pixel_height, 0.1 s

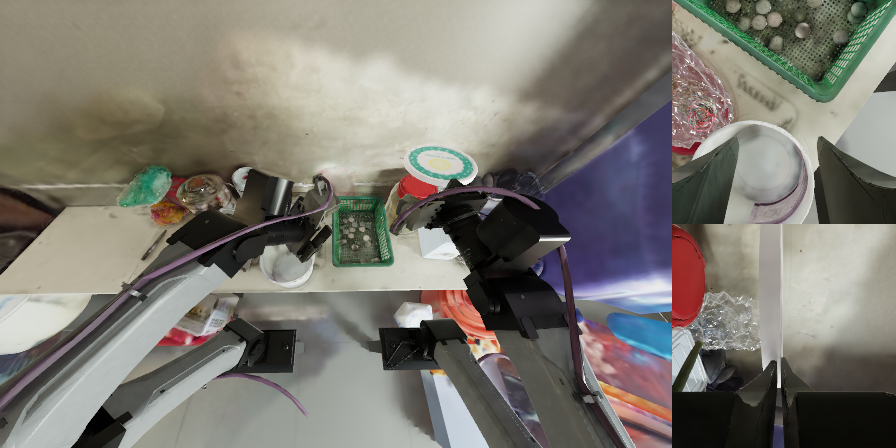R 255 296 298, -9 12 99, -2 -99 12, 2. L -56 425 234, 54 70 46, 59 8 -81, 59. Camera 626, 1 84 55, 100 -1 0

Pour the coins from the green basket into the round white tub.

R476180353505509499498 L326246184506522498501
